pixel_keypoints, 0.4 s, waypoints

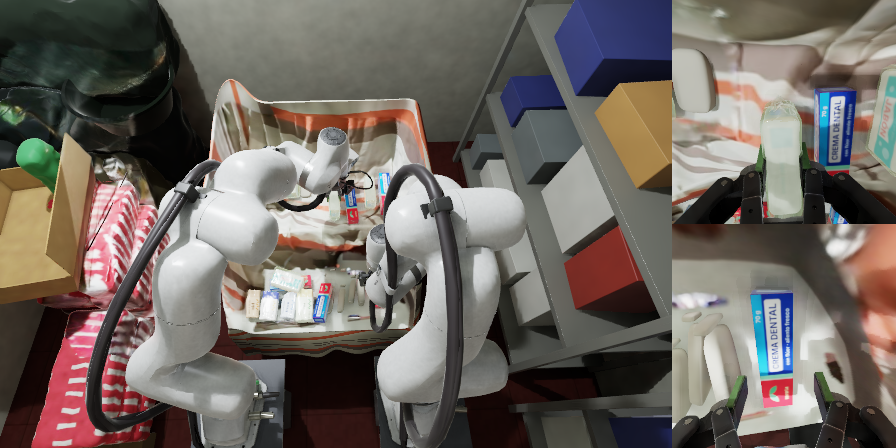R 150 216 1235, 8 56 83, 100 -3 -7, 70. L -8 -92 1266, 0 40 92, 100 -7 4, 34. Camera 1125, 0 -47 -88

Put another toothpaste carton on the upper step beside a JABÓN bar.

R544573502532597501555597502 L499431498502456499495456500
